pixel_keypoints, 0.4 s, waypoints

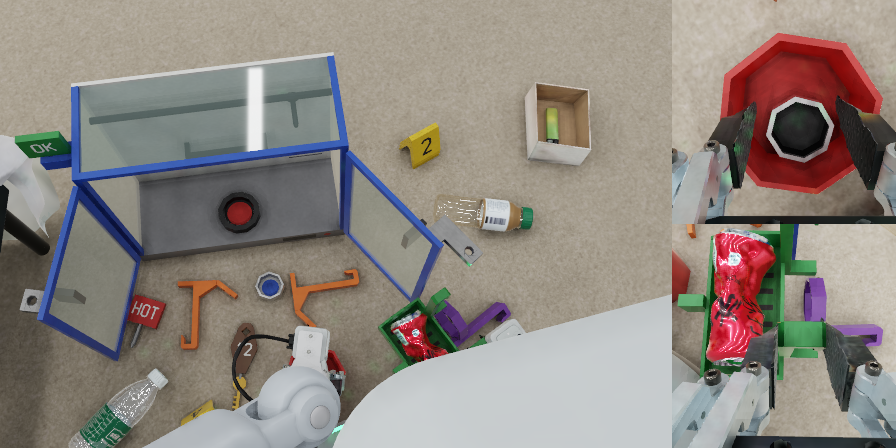R 204 176 990, -33 -15 93, 82 -54 20, 27. L -34 242 1108, 3 8 100, 99 12 -4, 53. Camera 1172, 0 -35 -94

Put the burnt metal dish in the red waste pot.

R689726500635687503646676497 L473740491499728492458719492
